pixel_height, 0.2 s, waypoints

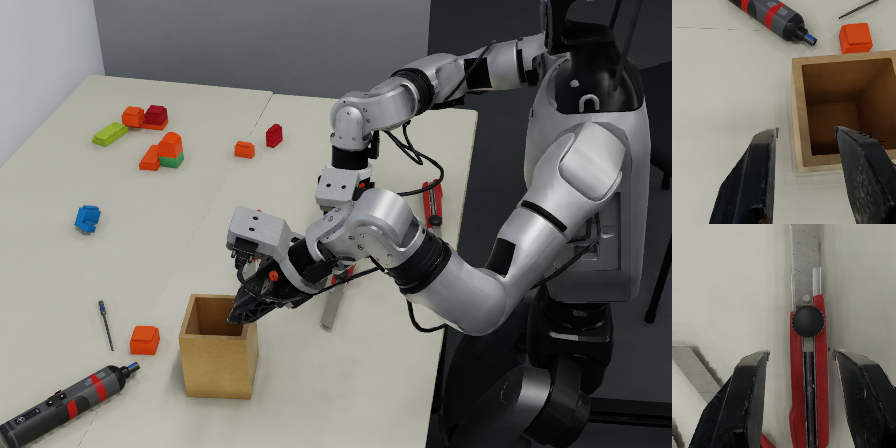R 14 742 997, -3 97 -25, -97 3 25, 31. L -111 670 766, -73 67 9, 13 1 99, 27. Camera 819, 0 59 81, 100 0 0

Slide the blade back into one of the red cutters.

R343238077506498501499 L232307146501497498500
